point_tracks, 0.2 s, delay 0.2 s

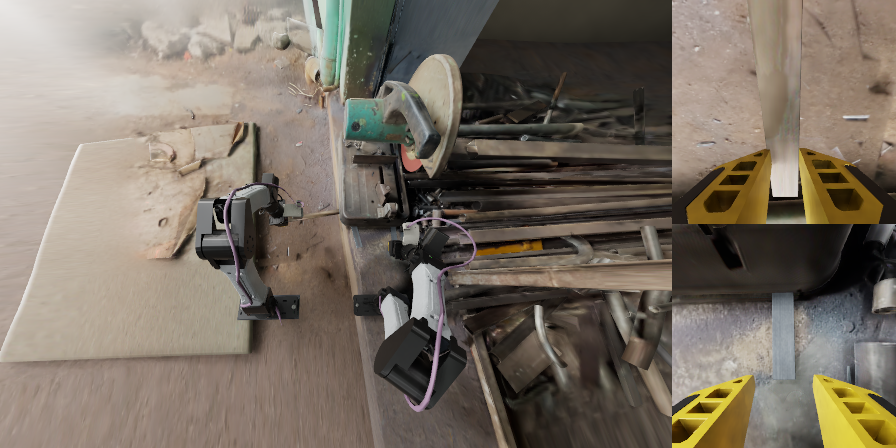R 247 81 731, -5 -17 98, 100 1 5, 45. L -224 -19 823, 9 34 94, 13 93 -35, 21. Camera 886, 4 -35 -94
0: (413.7, 255.0, 0.613)
1: (391.3, 244.8, 0.729)
2: (407.8, 244.8, 0.733)
10: (273.7, 208.2, 0.710)
11: (284.9, 223.9, 0.815)
12: (284.6, 215.3, 0.830)

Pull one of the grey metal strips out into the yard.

0: (413.7, 254.9, 0.613)
1: (391.4, 244.8, 0.729)
2: (407.7, 244.8, 0.733)
10: (273.8, 210.6, 0.734)
11: (286.6, 223.2, 0.842)
12: (286.5, 219.1, 0.849)
